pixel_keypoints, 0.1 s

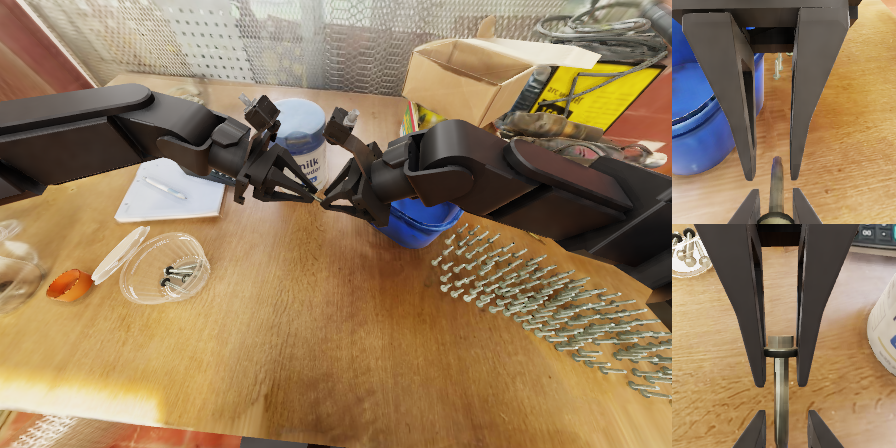R -10 -39 331, -76 17 62, 24 -82 52, 19. L -44 -48 327, 86 41 29, -22 83 -51, 15. Base. Camera 410, 1 -52 -85

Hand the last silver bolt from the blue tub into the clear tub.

R575425481496478484503447492 L390391485466460491470446468 B500500500
